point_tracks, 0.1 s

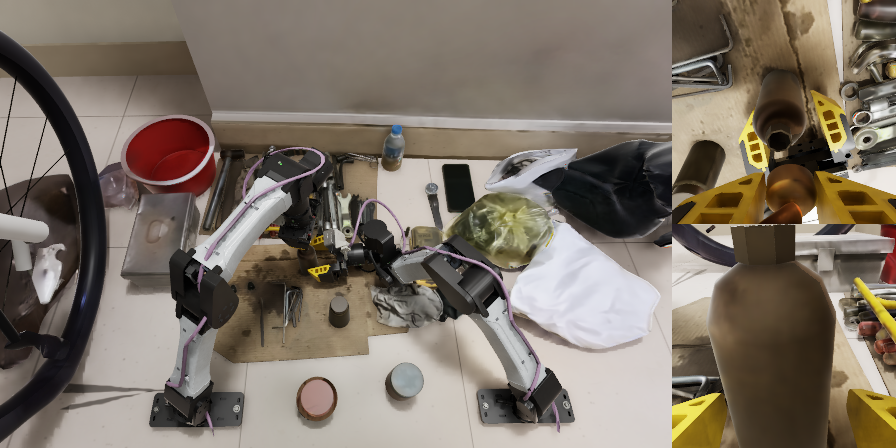R -61 89 1038, -99 11 7, -6 -87 50, 61. L -76 27 931, 3 47 88, 20 -86 46, 25. Camera 994, -1 -51 -86
0: (359.1, 254.1, 1.029)
1: (312.8, 273.8, 1.017)
2: (311.7, 244.8, 1.058)
10: (296.5, 209.4, 0.826)
11: (305.1, 227.4, 0.941)
12: (300.3, 244.7, 0.921)

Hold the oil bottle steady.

0: (359.0, 254.2, 1.030)
1: (312.8, 272.3, 1.020)
2: (311.7, 247.2, 1.056)
10: (296.5, 209.4, 0.826)
11: (304.8, 228.4, 0.940)
12: (300.6, 243.6, 0.922)
